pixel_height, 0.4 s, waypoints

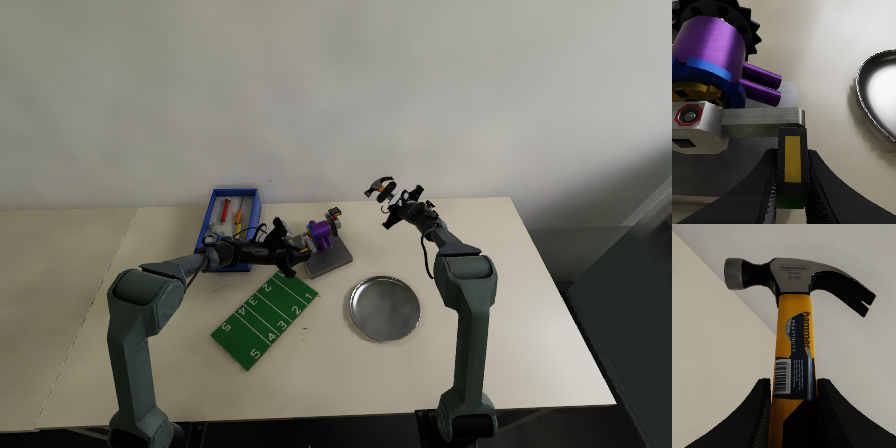R 185 761 733, -15 57 81, 67 -54 51, 26. L -94 777 538, 75 57 34, 47 -9 -88, 14. Camera 895, 0 77 64, 100 0 0

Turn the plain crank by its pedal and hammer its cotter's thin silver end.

R398210090478502535474 L304255118499501499486
